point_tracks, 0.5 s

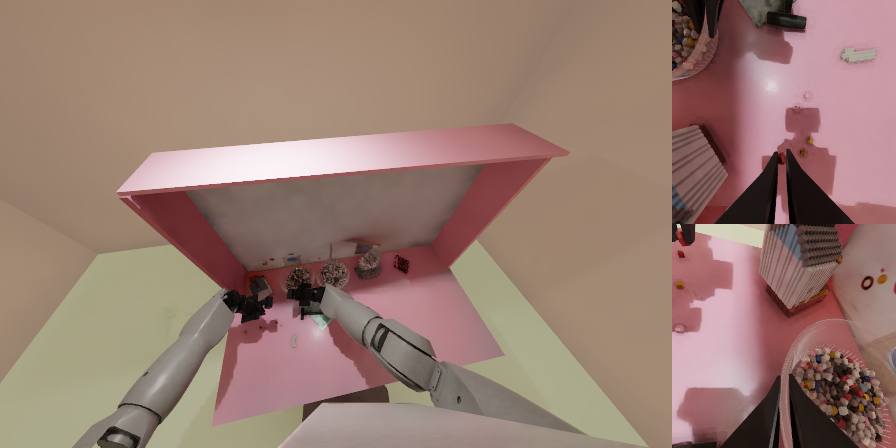R -213 352 939, -79 21 57, 2 -93 37, 7. L -331 401 848, 32 58 75, 16 75 -65, 8. Base. Camera 1003, 0 -66 -75
0: (310.6, 294.5, 0.870)
1: (293.2, 297.4, 0.934)
2: (293.8, 291.5, 0.944)
10: (244.4, 306.3, 0.758)
11: (262.5, 316.2, 0.839)
12: (263.0, 309.7, 0.857)
base: (0.000, 0.000, 0.000)

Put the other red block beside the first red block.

0: (310.6, 294.6, 0.871)
1: (293.2, 296.8, 0.935)
2: (293.7, 292.1, 0.944)
10: (233.5, 321.3, 0.760)
11: (252.5, 329.3, 0.842)
12: (253.1, 323.9, 0.857)
